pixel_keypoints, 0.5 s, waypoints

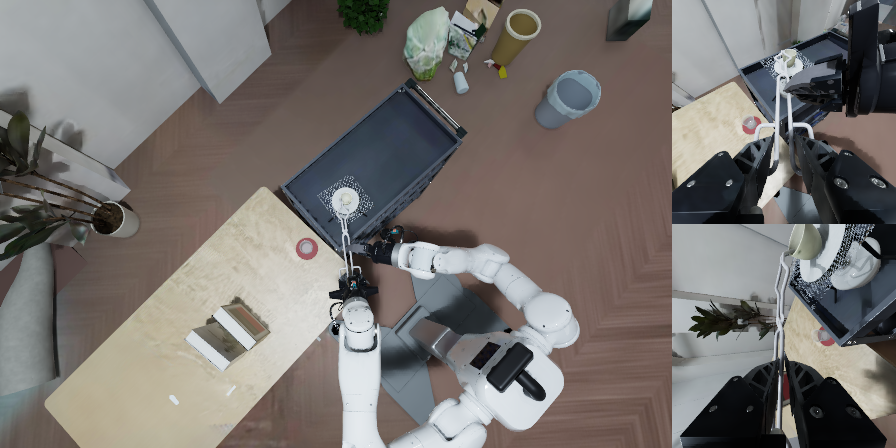R 49 75 1248, -86 -12 50, 47 20 86, 4. L 47 165 1217, -7 -48 88, 99 -11 2, 23. Camera 1544, 0 -17 -99

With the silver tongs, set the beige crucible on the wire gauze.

R548541502514533505515533498 L518612501523575502506577502
